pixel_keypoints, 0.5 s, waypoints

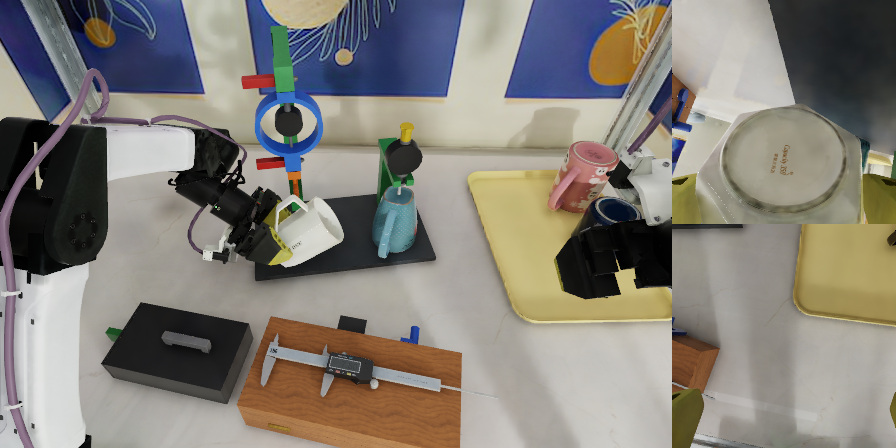R 299 50 455, -6 30 95, 99 -11 9, 93. L -79 29 713, 79 53 31, -1 -50 86, 76. Camera 606, -1 -70 -71

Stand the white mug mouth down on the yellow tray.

R868526500727579500824559500 L382503270464548274438619325
